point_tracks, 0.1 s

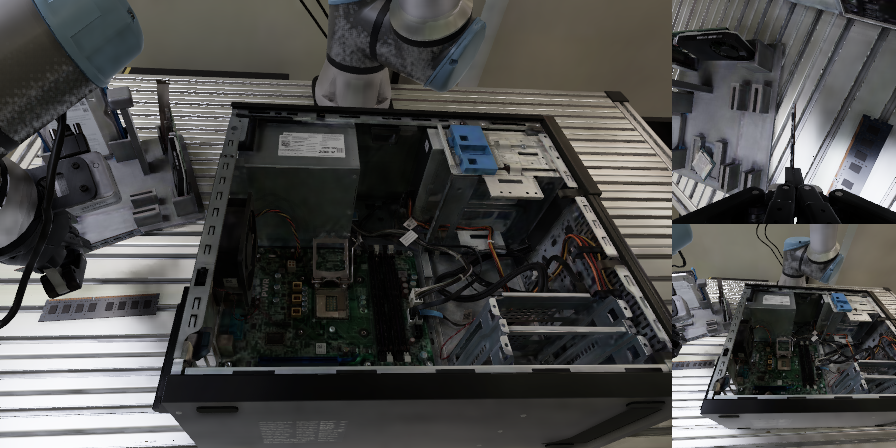R -294 27 465, -19 24 95, 39 91 -15, 1. Camera 469, 7 -65 -76
0: (20.2, 222.2, 0.350)
1: (75.0, 239.2, 0.466)
2: (80.5, 256.0, 0.463)

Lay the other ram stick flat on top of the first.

0: (18.3, 295.4, 0.341)
1: (77.8, 264.2, 0.458)
2: (82.1, 281.7, 0.460)
